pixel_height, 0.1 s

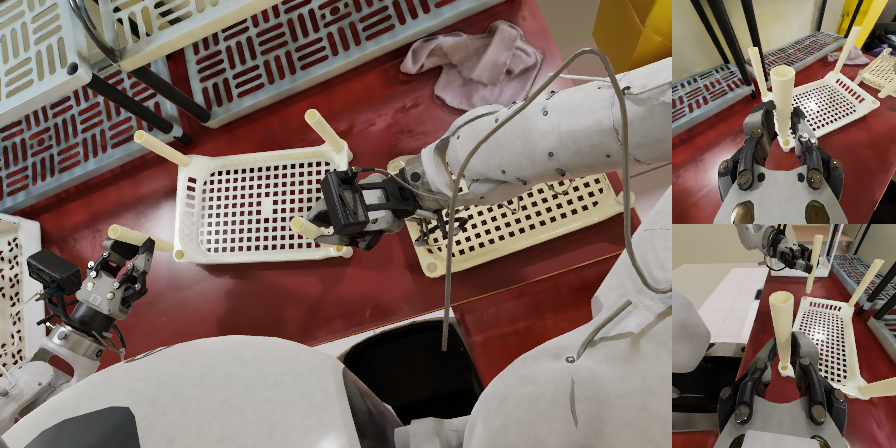R -239 702 154, -94 20 -28, -28 -1 96, 18. L -519 703 155, 40 20 90, 91 1 -41, 19. Camera 862, -29 93 22, 96 29 0

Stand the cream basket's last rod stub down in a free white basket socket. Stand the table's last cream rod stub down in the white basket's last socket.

R318233158498501501482 L143244156500500499481
